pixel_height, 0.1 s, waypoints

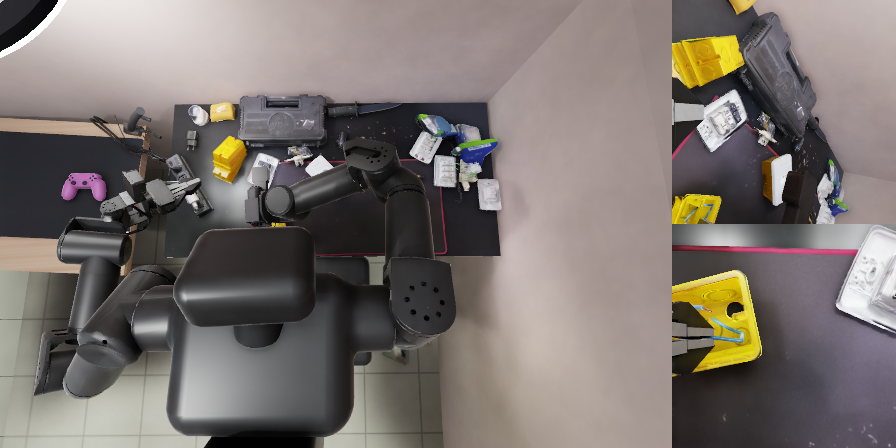R -206 925 156, 1 100 1, 100 -1 9, 3. L -414 793 238, 67 50 55, 64 -1 -77, 0. Camera 984, 0 99 15, 100 0 0

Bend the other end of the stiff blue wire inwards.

R275219055500500500497 L195183191500500500500
